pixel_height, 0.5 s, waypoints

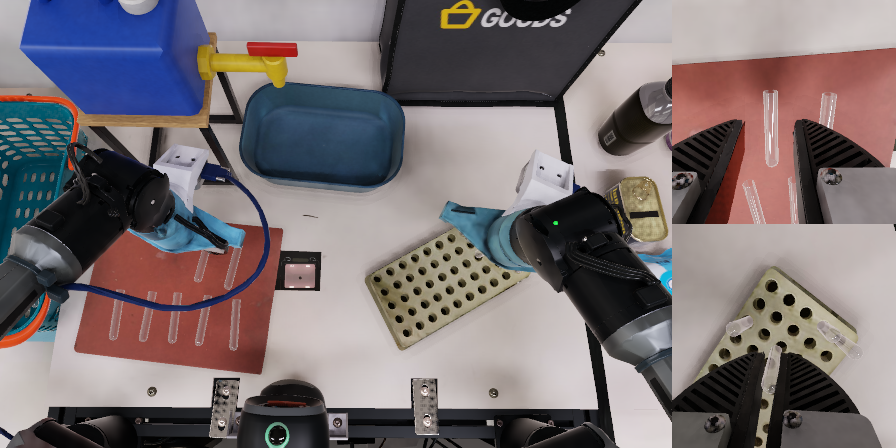R 209 602 145, 7 97 21, 90 3 -43, 9. L -194 650 159, 1 100 4, 98 -1 -19, 31. Camera 849, 0 96 28, 100 0 0

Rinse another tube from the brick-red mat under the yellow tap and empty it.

R493244244500501500491 L197244195497500501501
